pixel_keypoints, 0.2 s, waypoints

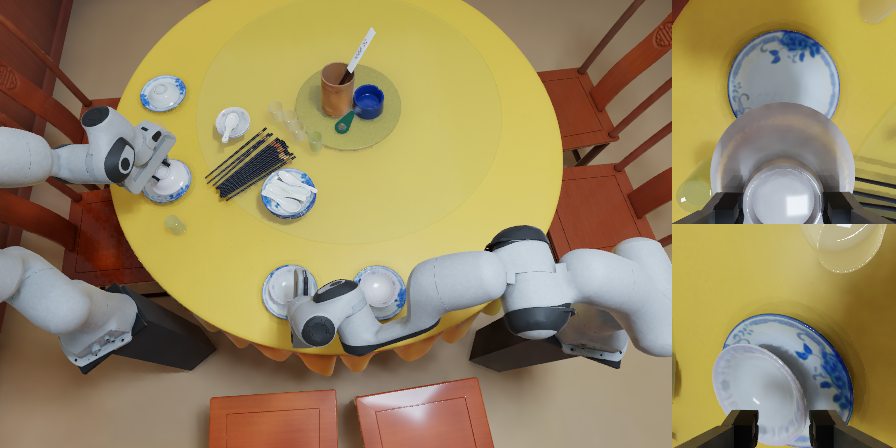R -106 215 1178, -25 -4 97, -2 100 4, 29. L -516 -156 1260, 16 34 92, 48 -85 23, 43. Camera 1264, -1 -39 -92

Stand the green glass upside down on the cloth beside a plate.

R464631514457603514458634512 L304386536328406533320426533
